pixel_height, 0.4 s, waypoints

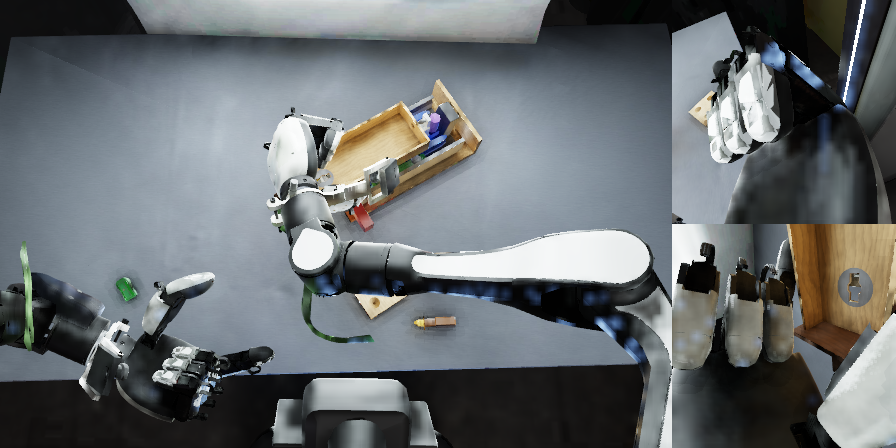R -6 760 330, 26 94 24, 53 7 -85, 77, tips 35 124 71, 37 21 81, 25 72 4, 39 72 -9, 55 69 -26. L -131 651 79, 77 2 63, 53 51 -67, 89, tips 21 -129 73, 28 -15 77, 17 -69 6, 32 -69 -7, 46 -70 -20. Camera 867, -2 96 29, 100 2 0

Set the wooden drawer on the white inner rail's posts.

R347159107500501500456i500500500 L234325216500500500506t500500500i500500500
